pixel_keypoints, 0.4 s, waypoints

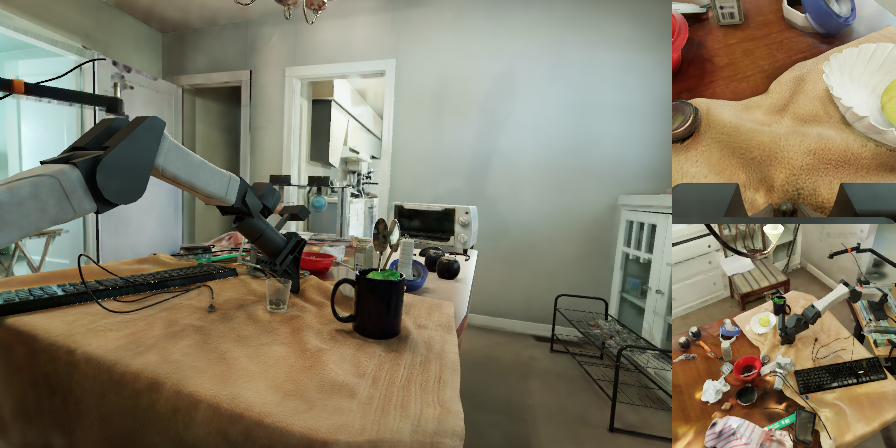R -98 144 752, 61 66 45, 59 2 -81, 21. Camera 235, 5 -99 -9

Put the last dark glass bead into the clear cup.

R419547500453594491458597511
